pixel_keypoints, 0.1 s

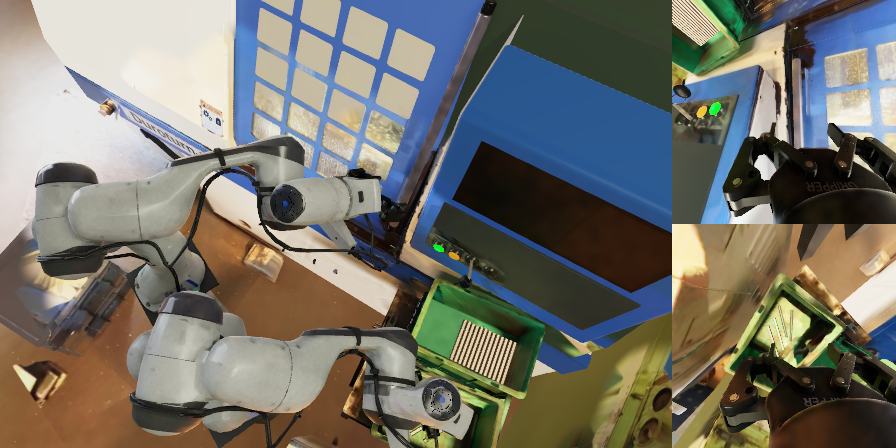R 201 440 1102, 5 40 91, -24 -88 40, 88. L 129 -71 1049, 64 -10 76, -59 -70 40, 88. Camera 1417, 0 -41 -91

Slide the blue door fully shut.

R588767500590808499575734501 L523459494539430495570479492
